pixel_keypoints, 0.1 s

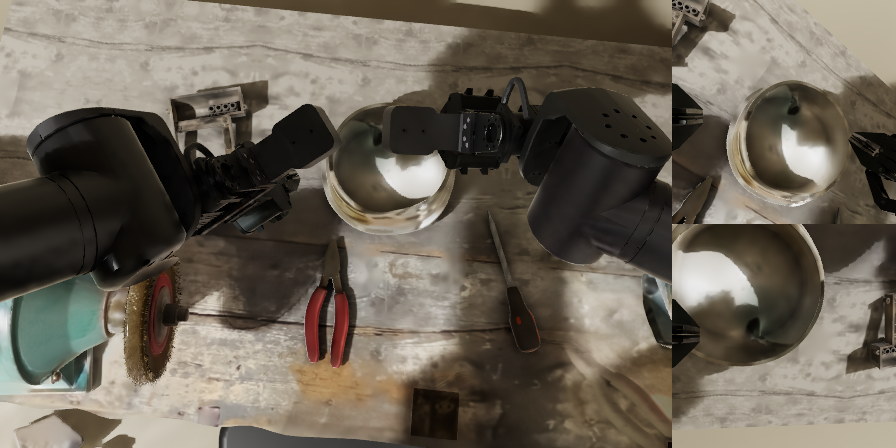R 127 -118 825, -29 -15 94, 4 -99 -14, 0. L -60 -51 778, 33 -14 93, 50 86 -5, 0. Camera 883, 0 -29 -96

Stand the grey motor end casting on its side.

R667323516617352514616328516 L412433524455438524448416523
